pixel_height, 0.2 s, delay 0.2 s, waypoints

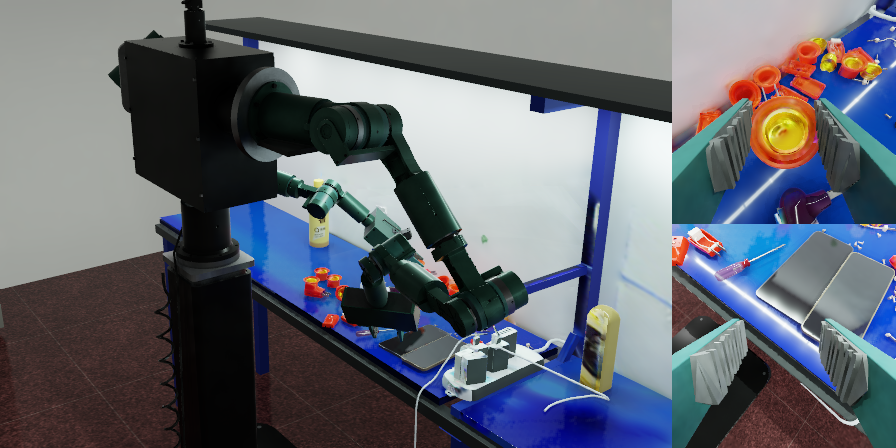R 114 824 1564, 17 77 61, 96 0 -27, 51. L 211 808 1922, 75 66 -6, -8 0 -100, 39. Camera 911, 0 34 94, 100 0 0

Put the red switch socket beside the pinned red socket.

R390332088500500500500 L373255112501498502488
